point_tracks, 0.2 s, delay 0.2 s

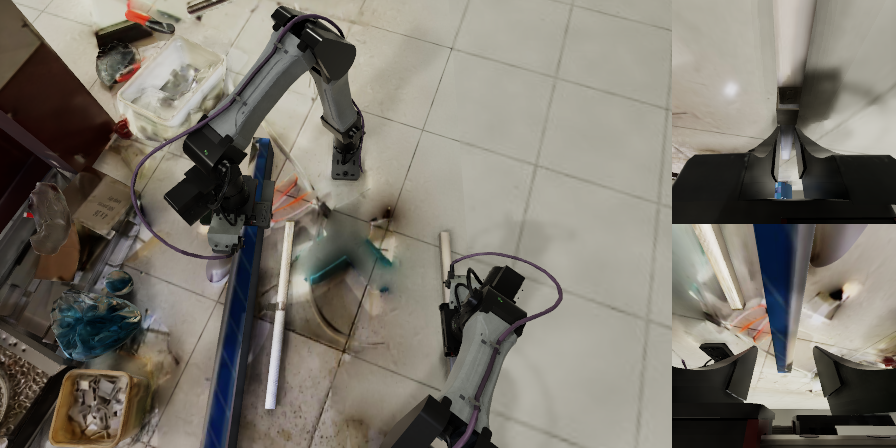R -192 -53 862, 0 37 93, -100 -5 2, 83. L 243 263 824, -1 38 92, 100 1 0, 20. Camera 886, 0 -37 -93
0: (233.9, 172.5, 0.750)
1: (271.0, 200.8, 0.861)
2: (223.4, 198.2, 0.863)
10: (472.4, 345.5, 0.713)
11: (463.4, 351.4, 0.824)
12: (444.1, 351.2, 0.824)

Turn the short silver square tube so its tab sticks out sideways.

0: (233.9, 172.5, 0.750)
1: (271.2, 200.8, 0.861)
2: (223.2, 198.2, 0.863)
10: (448.4, 344.4, 0.704)
11: (457.7, 350.3, 0.806)
12: (447.4, 350.3, 0.812)
